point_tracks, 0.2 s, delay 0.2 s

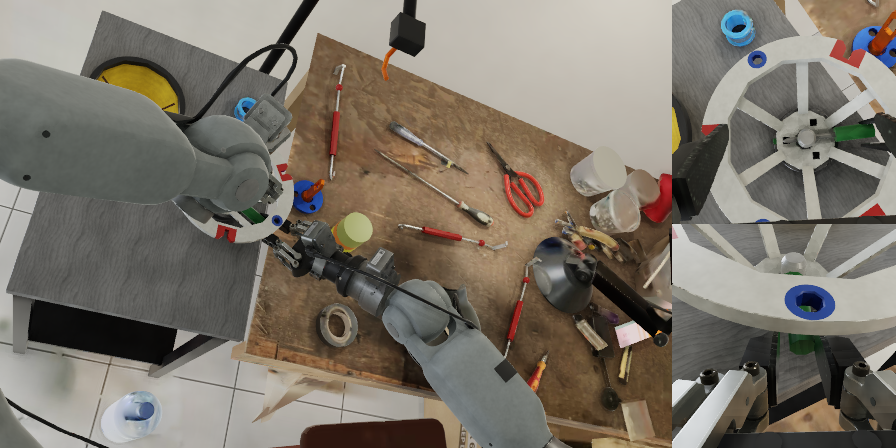R -126 -3 1005, -83 -46 33, 56 -69 46, 24. L -139 -90 910, -10 -8 99, 72 68 13, 89. Camera 926, 44 -32 -84
0: (319.3, 256.7, 0.965)
1: (251.5, 231.5, 0.995)
2: (268.1, 213.1, 1.015)
10: (238.4, 162.6, 0.791)
11: (270.0, 189.2, 0.917)
12: (215.5, 138.4, 0.902)

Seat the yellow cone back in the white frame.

0: (337.4, 272.0, 0.970)
1: (269.5, 246.4, 1.000)
2: (285.6, 228.0, 1.020)
10: (238.4, 162.6, 0.791)
11: (270.1, 189.4, 0.917)
12: (215.3, 138.2, 0.902)
